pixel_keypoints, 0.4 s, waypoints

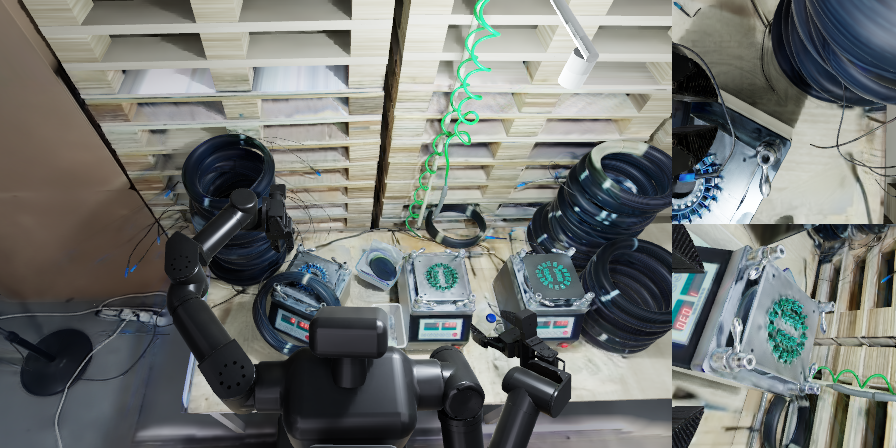R 461 294 1242, -32 -29 90, 92 -31 23, 105. L -177 82 1354, -1 53 85, 100 -5 4, 20. Camera 1518, 0 -57 -82

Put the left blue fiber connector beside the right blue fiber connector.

L458515504466541503457543502
